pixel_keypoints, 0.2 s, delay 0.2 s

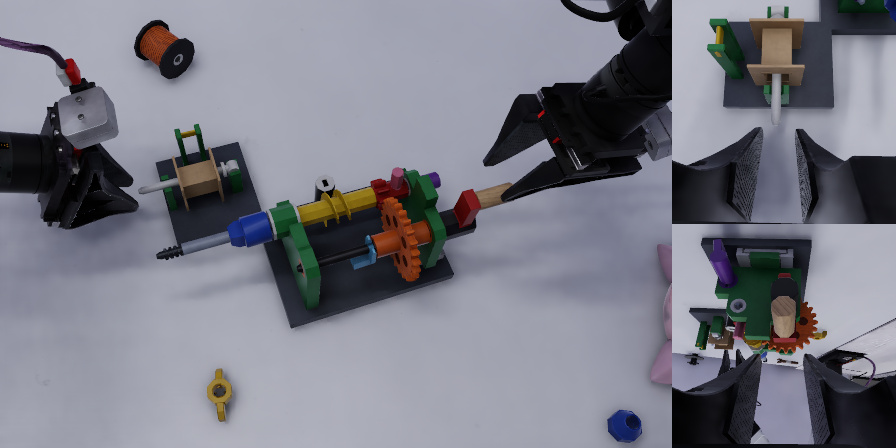R 165 -47 647, -38 49 79, 32 87 -38, 34. L -226 -37 730, 79 0 61, 33 84 -44, 26. Camera 706, 5 -47 -88

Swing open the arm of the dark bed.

R758306500660389501686464499 L193438520313469521305423518
